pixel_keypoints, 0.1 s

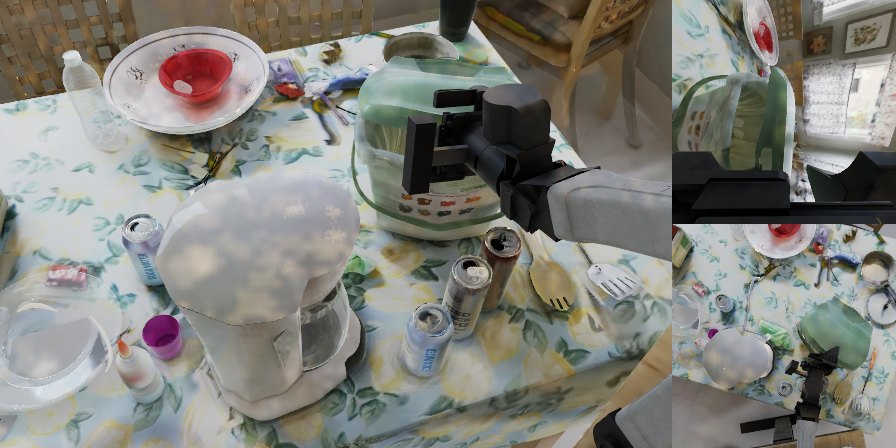R 192 -151 842, -27 -51 82, 2 -85 -52, 69. Camera 866, 0 -62 -79

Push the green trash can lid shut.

R679418519632388511642308504
